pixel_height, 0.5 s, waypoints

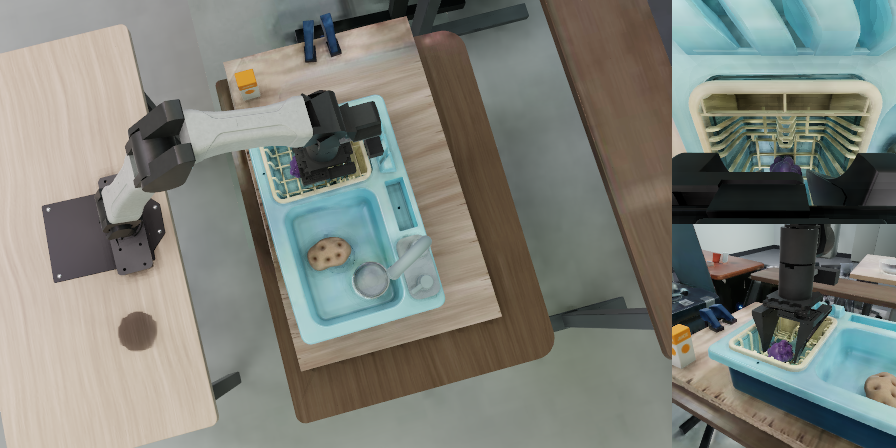R -62 1157 291, -2 100 0, 28 0 -96, 59. Camera 1224, 1 99 15, 100 -1 0

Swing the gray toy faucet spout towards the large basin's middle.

R310176147506498481492
